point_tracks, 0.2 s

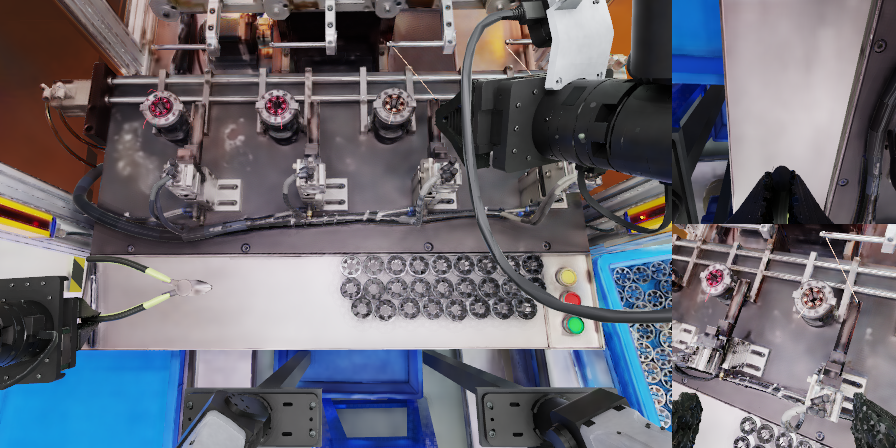R 135 -105 362, -38 -32 87, 92 -22 32, 75. L -299 115 460, 4 14 99, -6 -99 14, 9. Camera 636, -2 -23 -97
0: (602.4, 124.7, 0.258)
1: (436.1, 119.9, 0.347)
2: (515.9, 107.4, 0.378)
10: (-3.9, 334.4, 0.341)
11: (88.4, 306.9, 0.462)
12: (87.7, 331.8, 0.458)

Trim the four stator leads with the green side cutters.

0: (566.7, 110.6, 0.267)
1: (414.2, 106.7, 0.350)
2: (474.5, 96.3, 0.381)
10: (-16.4, 332.6, 0.304)
11: (85.2, 299.2, 0.424)
12: (82.6, 317.2, 0.423)
